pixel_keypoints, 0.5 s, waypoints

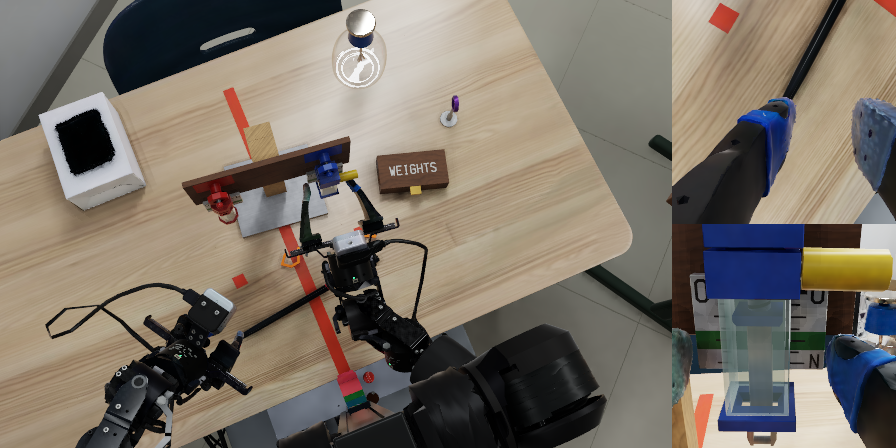R -13 -59 950, -27 -96 -3, 96 -27 8, 51. L -149 149 930, 36 -22 91, 83 51 -21, 23. Camera 1105, 0 -23 -97

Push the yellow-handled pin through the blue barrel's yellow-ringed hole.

R514559510473447510511431508 L345713500408673500381646501
